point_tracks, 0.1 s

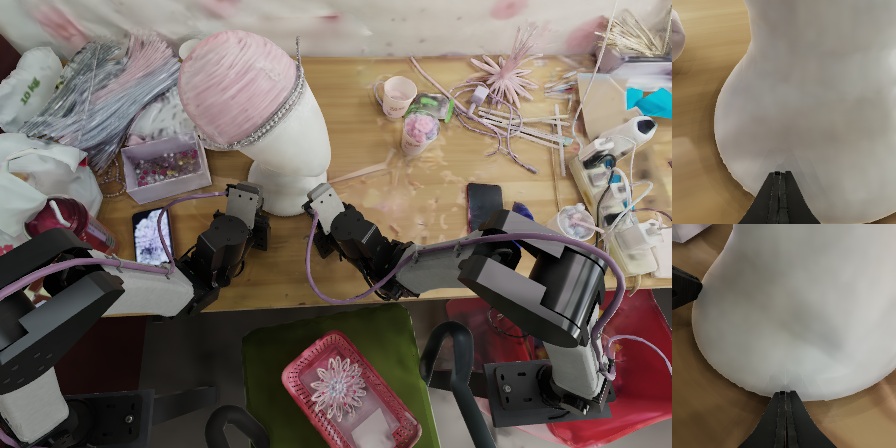R -48 -24 763, -60 -47 65, 75 -61 26, 0. L -154 -41 752, 24 -66 71, 96 25 -9, 0. Camera 723, 4 -35 -94
0: (349.2, 241.9, 0.686)
1: (308.3, 215.3, 0.761)
2: (315.8, 209.3, 0.766)
10: (232.9, 245.5, 0.666)
11: (263.7, 204.6, 0.751)
12: (254.2, 202.1, 0.752)

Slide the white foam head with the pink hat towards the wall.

0: (350.6, 231.6, 0.696)
1: (308.8, 207.2, 0.770)
2: (316.0, 201.1, 0.775)
10: (240.2, 237.0, 0.688)
11: (269.2, 200.6, 0.777)
12: (260.0, 197.9, 0.778)
